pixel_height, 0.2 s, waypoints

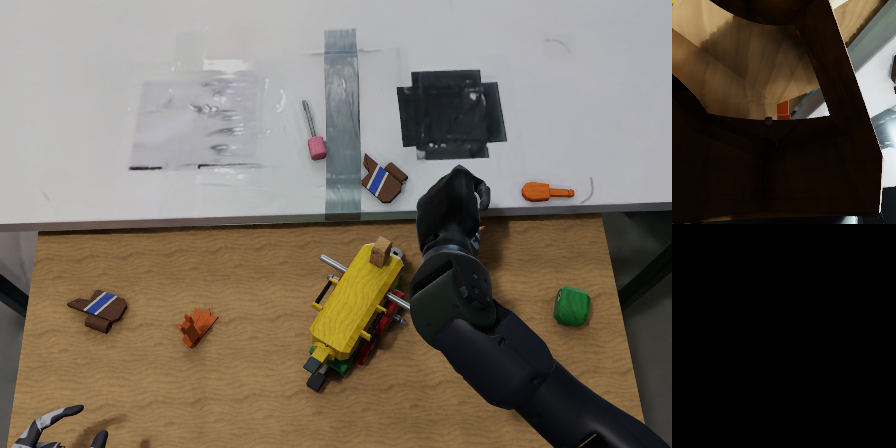R 170 856 397, 58 77 26, -42 1 91, 34, tips 0 101 170, 1 153 187, -13 98 116, -31 103 119, -51 105 116. L -273 829 137, 64 -28 71, -74 1 67, 33, tips 36 90 175, 37 141 185, 37 94 119, 53 96 115, 70 102 112. Camera 905, 0 91 42, 100 0 0

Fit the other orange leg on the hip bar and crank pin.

R469224044500500500506t500500500i500499500 L090425076500500500505t500500500i500499500l500500500
